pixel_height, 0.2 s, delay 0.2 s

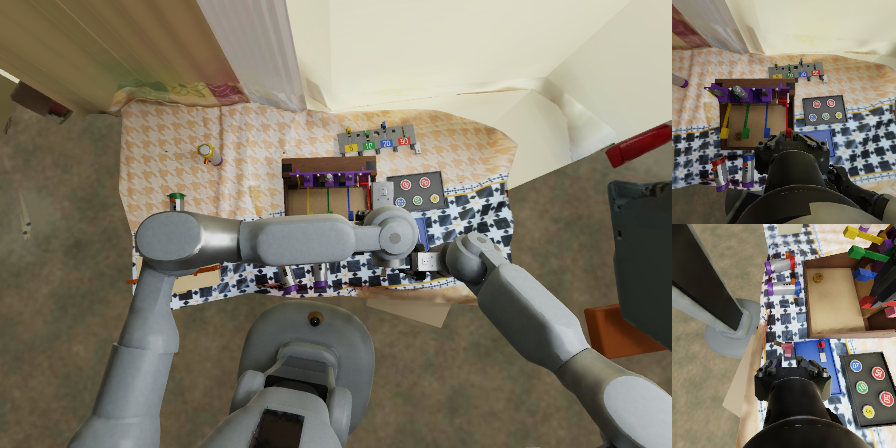R 170 1037 3, -36 93 -1, -3 1 100, 31. L 89 932 126, 0 97 25, 100 0 3, 14. Camera 1082, 0 99 11, 100 0 0

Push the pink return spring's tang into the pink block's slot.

R396263035501503499502 L372214150500500500496
